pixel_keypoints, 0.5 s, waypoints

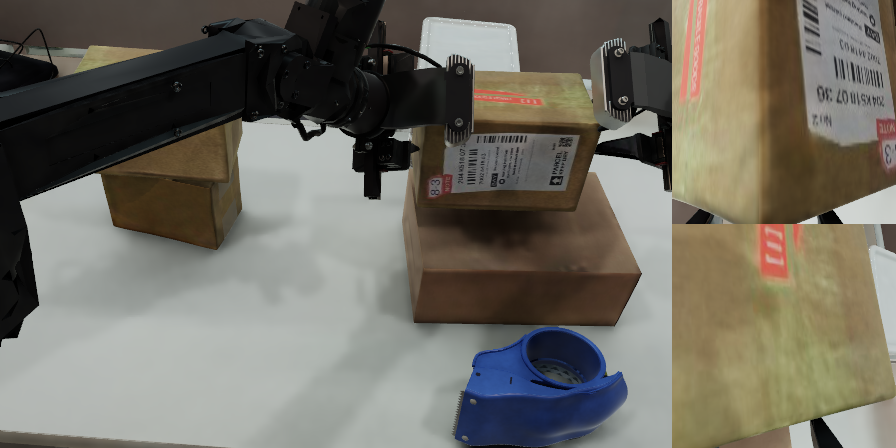R 273 -101 718, -58 17 80, 3 -97 23, 45. L 79 -103 718, 57 7 82, -4 100 -5, 45. Camera 623, 3 -73 -69

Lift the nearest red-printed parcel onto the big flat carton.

R870297534764391522759311521 L549313522607390517609306516
